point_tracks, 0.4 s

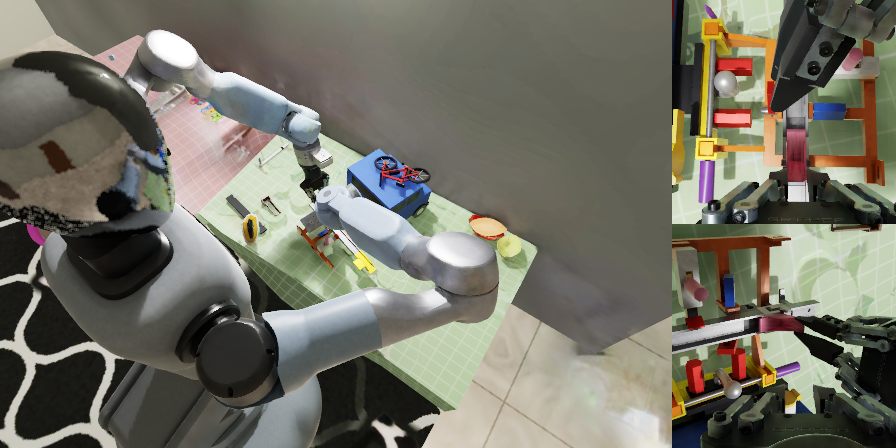R -7 -67 1170, -2 -11 99, -54 -83 -11, 23. L -51 -58 1255, 12 68 73, -79 51 -34, 16. Camera 1122, 0 -55 -84
0: (334.5, 203.9, 1.051)
1: (337.6, 207.5, 1.172)
2: (329.8, 195.3, 1.168)
10: (313.7, 176.9, 1.167)
11: (315.3, 208.6, 1.248)
12: (324.5, 203.0, 1.261)

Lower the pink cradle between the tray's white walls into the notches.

0: (334.5, 203.9, 1.051)
1: (337.6, 207.4, 1.172)
2: (329.8, 195.3, 1.168)
10: (314.0, 178.1, 1.171)
11: (317.5, 208.3, 1.255)
12: (322.6, 205.2, 1.262)
